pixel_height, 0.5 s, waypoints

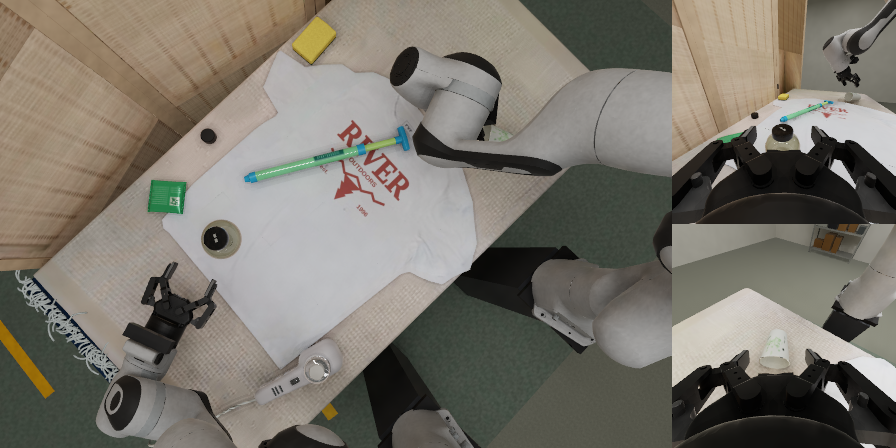R 349 917 265, 70 70 -13, -14 -4 -99, 85. L -300 904 -56, 40 18 90, 91 0 -41, 85. Camera 1037, 1 100 6, 100 -1 0

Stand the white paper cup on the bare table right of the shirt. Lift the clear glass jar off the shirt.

R489136060503511490500 L207255091510499495500
